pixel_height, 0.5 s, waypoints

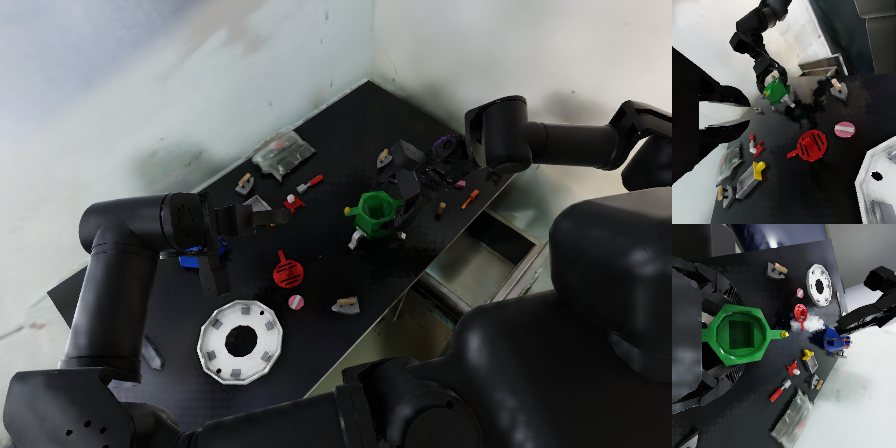R 96 701 494, -66 73 -14, -21 0 98, 84. L -104 619 433, 66 56 50, -74 59 32, 23. Camera 767, 1 83 56, 100 -1 0

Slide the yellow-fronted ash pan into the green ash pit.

R374217057500500500459 L283216148500500500501
